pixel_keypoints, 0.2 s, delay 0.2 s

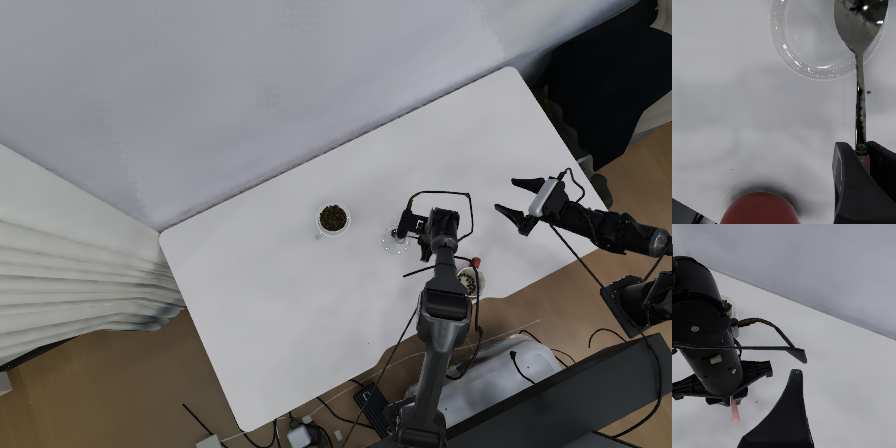R 392 -65 1139, -72 -36 59, 55 -82 16, 65. L 245 43 1360, 1 22 98, 30 -93 20, 9. Camera 1425, -1 -22 -98

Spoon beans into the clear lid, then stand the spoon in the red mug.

R671522584617522565627483564 L584501444577512448575523449
